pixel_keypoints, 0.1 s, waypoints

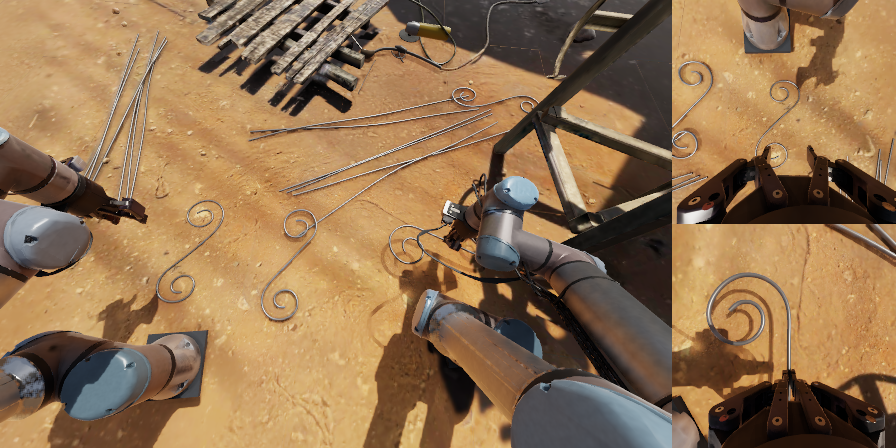R 369 51 776, -3 38 92, 45 -82 35, 7. L -520 -13 593, -5 33 94, -100 1 -6, 60. Camera 788, 3 -38 -92

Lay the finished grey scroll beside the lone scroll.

R606498468589523475590516471 L250461501279493501312492501
